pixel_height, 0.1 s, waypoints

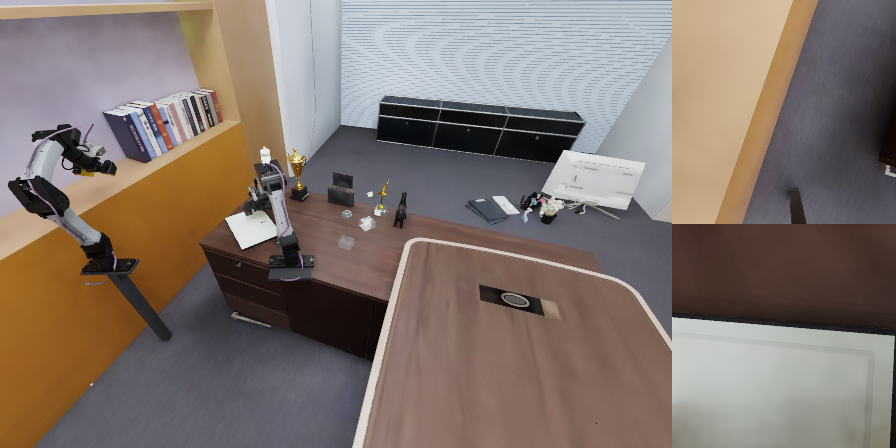R -437 886 1185, -50 79 36, 74 18 64, 91. L -1046 596 1079, 0 87 48, 100 -1 1, 94. Camera 908, 0 64 77, 100 1 0

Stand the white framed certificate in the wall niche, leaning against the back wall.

R254211023500494503501 L102174312
